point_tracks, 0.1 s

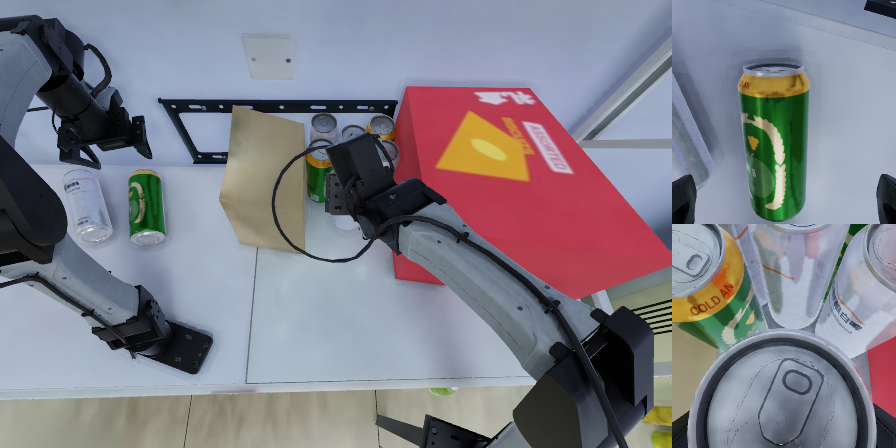R 32 -68 638, -10 -25 96, 99 0 10, 67. L -409 -127 644, -4 41 91, 96 -23 15, 91. Camera 693, 6 -45 -89
0: (364.6, 199.9, 0.523)
1: (330.3, 188.0, 0.634)
2: (375.8, 188.4, 0.642)
10: (80.8, 112.8, 0.534)
11: (152.1, 151.4, 0.652)
12: (90.5, 163.2, 0.636)

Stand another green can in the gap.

0: (366.8, 196.3, 0.519)
1: (345.9, 182.1, 0.632)
2: (370.3, 182.6, 0.635)
10: (84.4, 122.4, 0.551)
11: (152.2, 162.8, 0.665)
12: (90.7, 174.5, 0.646)
